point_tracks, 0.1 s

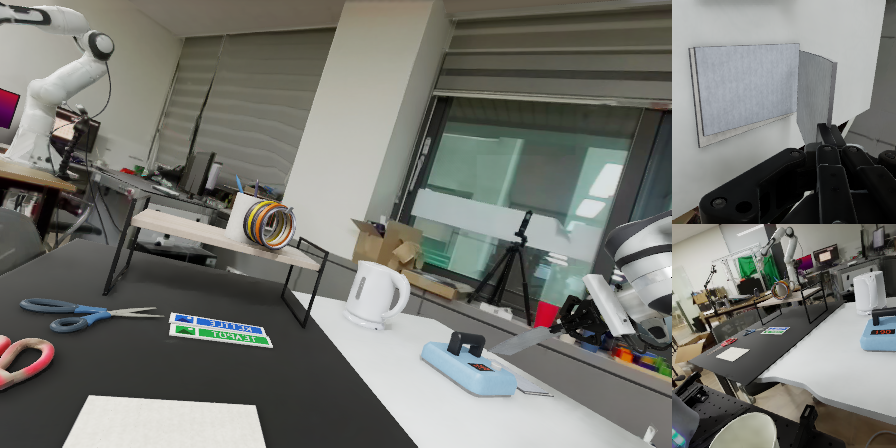R 567 272 857, -51 54 67, -5 -80 60, 3. Camera 264, 30 -95 0
0: (604.0, 312.7, 0.776)
1: (557.1, 333.6, 0.851)
2: (553.3, 325.0, 0.864)

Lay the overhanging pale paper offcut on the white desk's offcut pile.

0: (597.1, 333.1, 0.784)
1: (551.8, 352.5, 0.858)
2: (548.3, 344.5, 0.870)
